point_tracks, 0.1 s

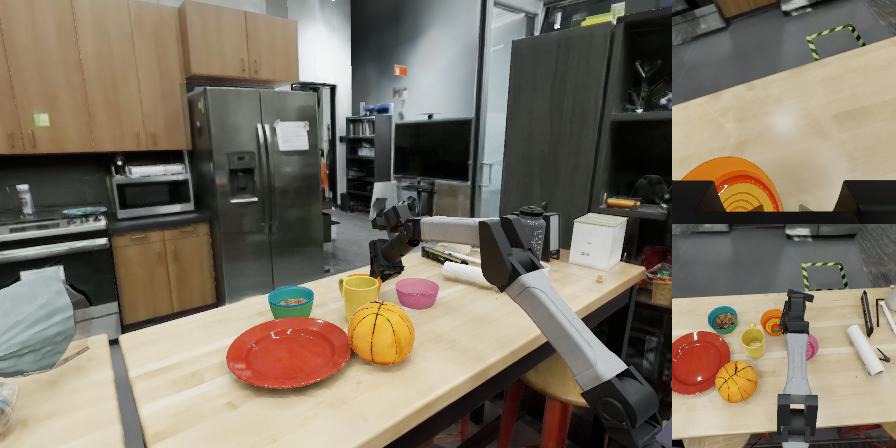R 118 166 1093, -43 49 76, 89 11 44, 31. Camera 458, -2 -97 -23
0: (399.1, 264.2, 1.002)
1: (368.8, 280.5, 1.082)
2: (383.5, 281.3, 1.105)

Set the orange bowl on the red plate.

0: (399.4, 264.8, 1.002)
1: (369.4, 281.3, 1.083)
2: (384.4, 282.0, 1.105)
